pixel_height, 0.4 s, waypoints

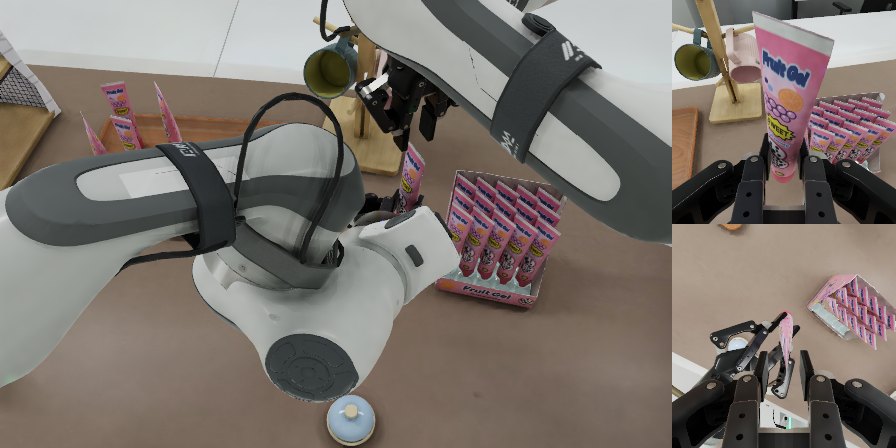R 81 479 452, 0 100 1, 90 0 43, 30. L 85 603 452, 31 48 82, 93 1 -36, 25. Camera 851, -1 82 57, 100 1 0

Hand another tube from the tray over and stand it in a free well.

R414155341501499500501 L405204248500499500475
